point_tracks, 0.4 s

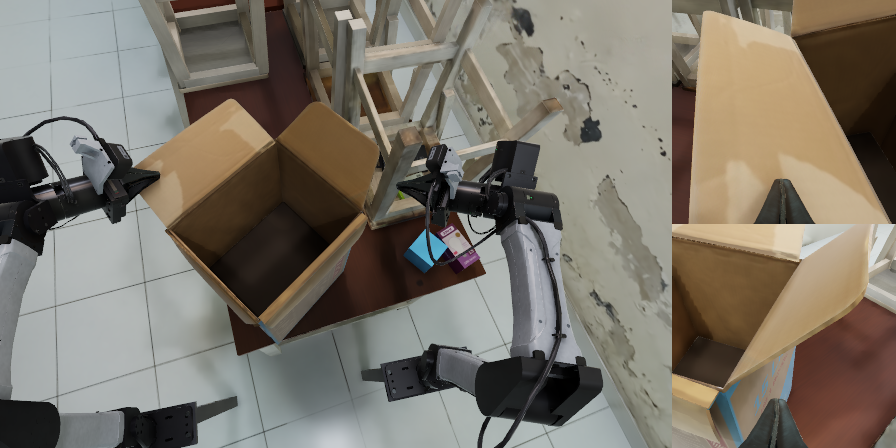R 127 -69 664, -88 -21 42, 37 -85 37, 0. L -329 -85 637, 66 -36 67, 61 77 -19, 0. Camera 1065, 7 -39 -92
0: (471.8, 198.4, 0.613)
1: (402.7, 191.4, 0.660)
2: (406.0, 182.6, 0.667)
10: (74.4, 197.0, 0.557)
11: (154.3, 180.6, 0.635)
12: (148.5, 172.2, 0.639)

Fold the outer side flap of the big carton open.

0: (471.9, 198.8, 0.614)
1: (402.9, 192.0, 0.661)
2: (406.2, 183.2, 0.669)
10: (73.4, 196.5, 0.555)
11: (153.9, 180.5, 0.633)
12: (148.2, 172.1, 0.637)
